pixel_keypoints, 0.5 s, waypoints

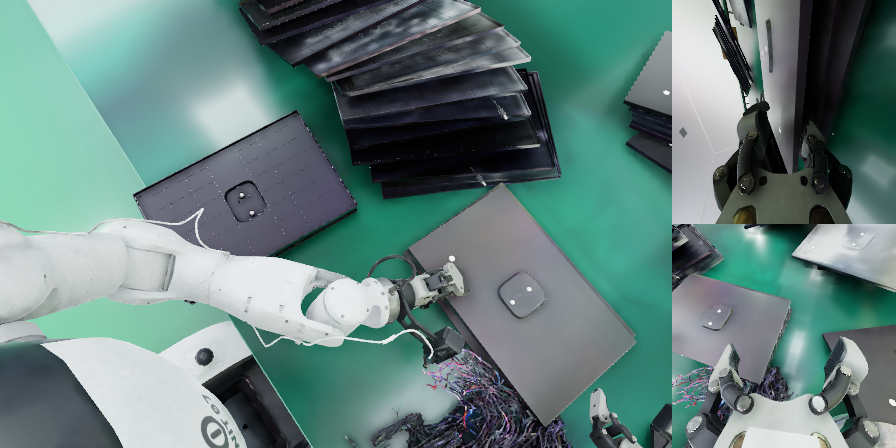R 438 281 675, 50 -47 73, 80 58 -18, 120. L 215 110 845, 87 -10 49, -37 52 77, 38. Camera 908, 0 -29 -96

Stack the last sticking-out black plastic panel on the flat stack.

L536618476578613489598591486
